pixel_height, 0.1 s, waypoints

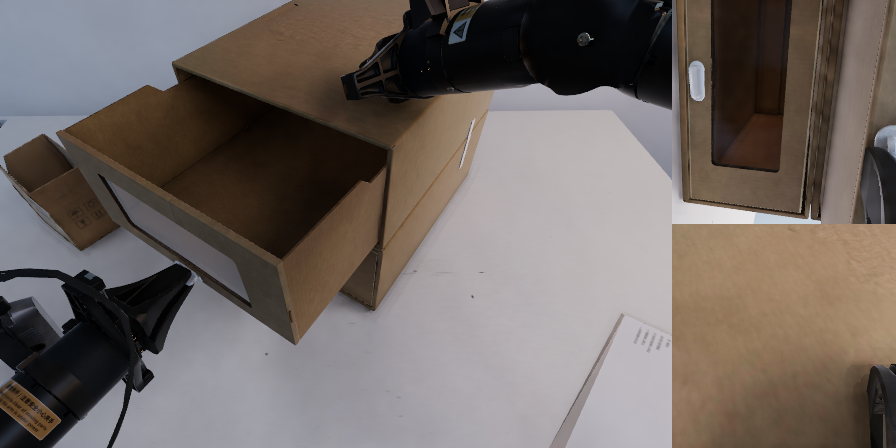R 33 193 372, -49 49 72, 83 0 56, 0. L -161 318 203, 47 15 87, 6 -99 14, 7. Camera 485, -1 76 66, 100 2 0

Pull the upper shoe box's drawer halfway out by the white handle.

R372070293497500498500 L176284167501501502523
